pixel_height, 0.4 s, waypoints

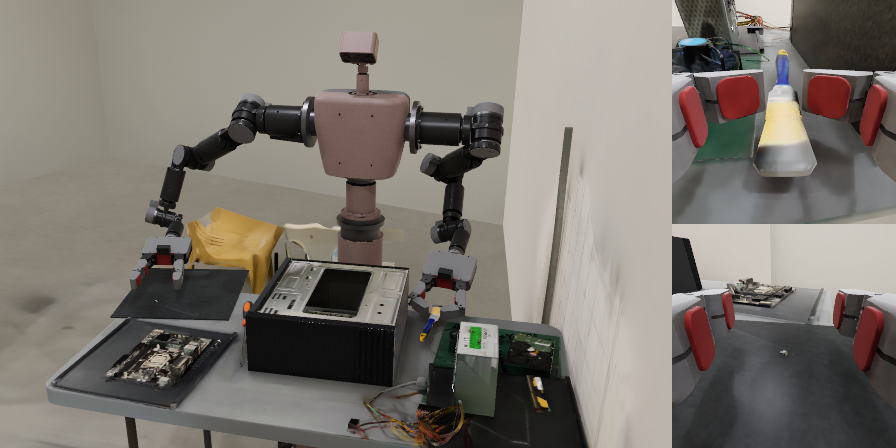R -542 844 1798, 4 11 -99, -100 0 -4, 106. L 267 873 1634, -36 31 -88, -93 0 38, 0. Camera 912, 0 34 94, 100 0 0

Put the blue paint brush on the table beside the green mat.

R155283068500500500499 L433321029500499500543
